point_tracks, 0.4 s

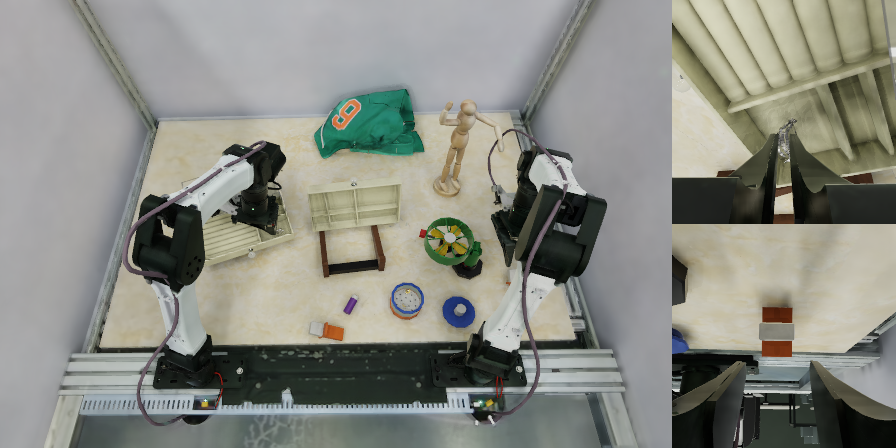R 428 82 958, 5 75 66, 100 -8 2, 47. L -166 13 1016, -15 52 84, 6 -84 53, 8. Camera 952, -3 -50 -87
0: (531.9, 220.5, 0.878)
1: (503.9, 260.2, 0.957)
2: (532.2, 257.8, 0.958)
10: (270.4, 202.0, 0.916)
11: (270.4, 224.6, 1.024)
12: (268.8, 234.1, 1.009)

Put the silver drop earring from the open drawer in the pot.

0: (531.9, 220.5, 0.878)
1: (503.8, 260.2, 0.957)
2: (532.4, 257.8, 0.958)
10: (278.0, 199.0, 0.857)
11: (278.8, 220.4, 0.969)
12: (276.1, 227.5, 0.959)
